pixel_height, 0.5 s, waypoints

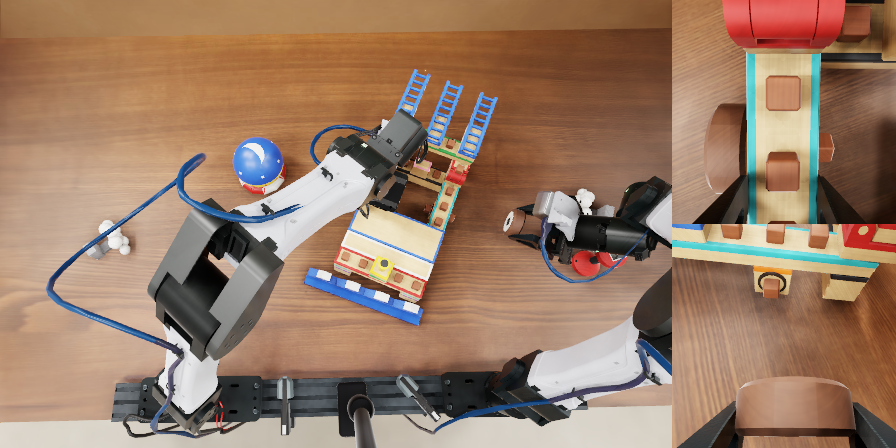R 329 713 227, -70 64 32, 34 -10 94, 51. L 76 716 298, 15 94 29, 92 -2 -39, 31. Camera 780, 0 95 30, 100 0 0

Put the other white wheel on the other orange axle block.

R518225067500500500458 L369182072501495499469
